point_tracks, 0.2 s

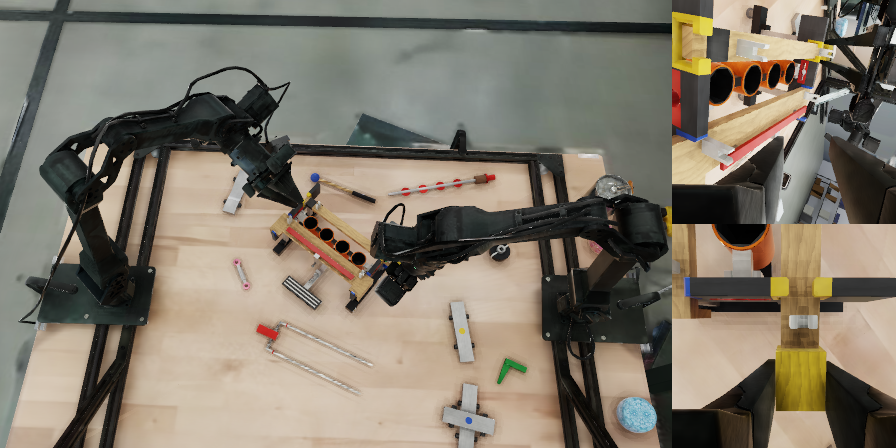R 126 86 1009, -21 26 94, 63 -70 33, 22. L -79 -44 995, 70 70 16, 45 -25 -86, 24. Camera 1070, 2 -42 -91
0: (424.3, 256.1, 0.896)
1: (395.1, 276.9, 1.002)
2: (407.8, 261.0, 1.016)
10: (248.6, 155.6, 0.976)
11: (299.0, 197.5, 0.976)
12: (290.3, 204.2, 1.014)

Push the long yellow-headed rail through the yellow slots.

0: (420.0, 253.9, 0.898)
1: (394.4, 269.7, 1.008)
2: (400.5, 262.1, 1.015)
